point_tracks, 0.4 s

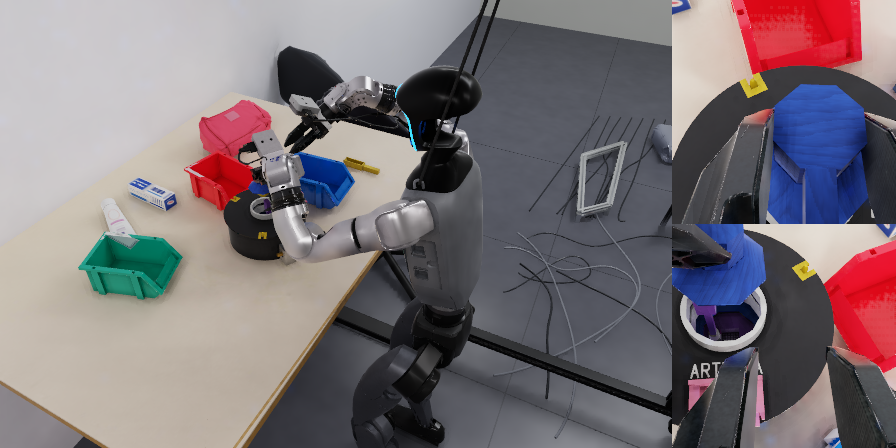R -106 -180 1277, -75 65 13, -44 -64 63, 26. L -167 -112 1235, -45 -2 89, 85 -32 42, 32. Camera 881, 0 -77 -64
0: (329.1, 111.9, 1.261)
1: (294.6, 152.4, 1.262)
2: (286.8, 141.5, 1.291)
10: (281.1, 170.6, 1.128)
11: (272.1, 170.9, 1.246)
12: (251.3, 177.3, 1.224)

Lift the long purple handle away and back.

0: (329.2, 112.0, 1.261)
1: (294.7, 152.5, 1.262)
2: (286.8, 141.5, 1.292)
10: (280.7, 169.4, 1.129)
11: (266.2, 172.3, 1.241)
12: (258.1, 174.8, 1.232)
